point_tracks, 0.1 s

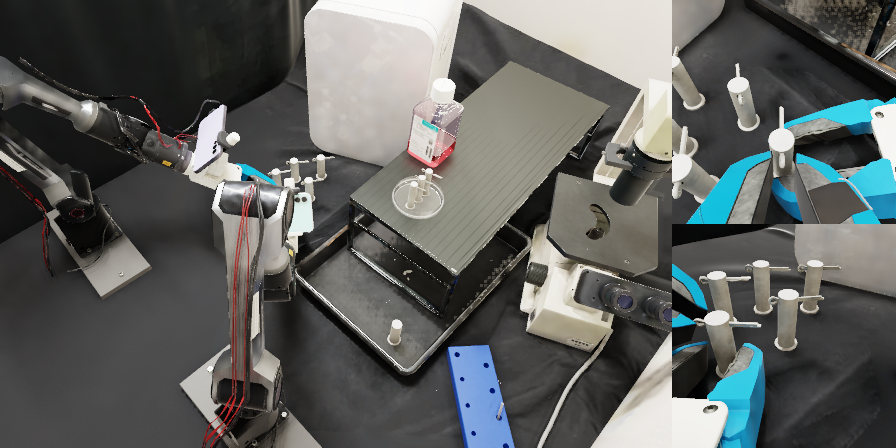R -114 -37 1155, 0 -49 87, 100 0 0, 29. L -134 -61 1119, 80 33 50, 5 79 -61, 14. Camera 904, 0 -62 -79
0: (280.0, 234.9, 1.050)
1: (273.9, 207.7, 1.155)
2: (295.9, 207.7, 1.155)
10: (224.2, 174.7, 1.059)
11: (274.3, 201.7, 1.108)
12: (274.6, 190.0, 1.129)

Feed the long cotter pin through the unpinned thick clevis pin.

0: (280.0, 234.9, 1.050)
1: (273.9, 207.7, 1.154)
2: (295.9, 207.7, 1.155)
10: (221.3, 173.4, 1.057)
11: (271.6, 200.7, 1.106)
12: (271.9, 189.2, 1.127)
